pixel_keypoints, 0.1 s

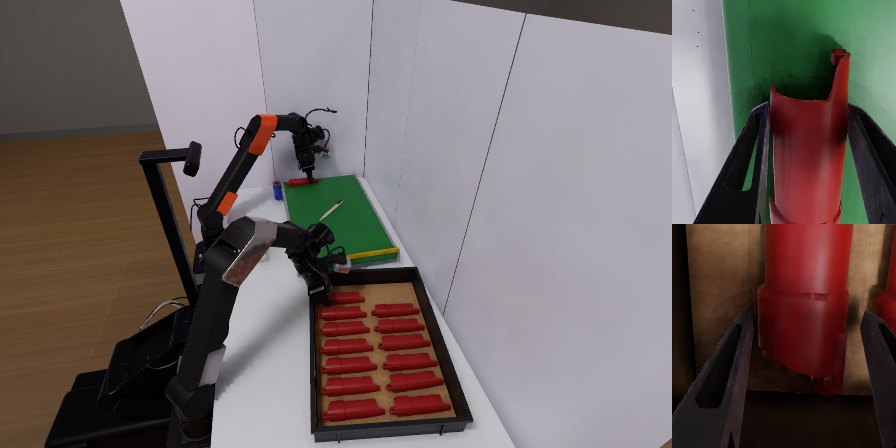R -23 204 996, 39 72 58, 10 59 -80, 48. L -108 -186 1472, 16 77 61, 24 57 -79, 36. Camera 781, 0 -81 -59

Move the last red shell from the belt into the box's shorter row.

R474561489491590488493615494 L468390493475430504474427484
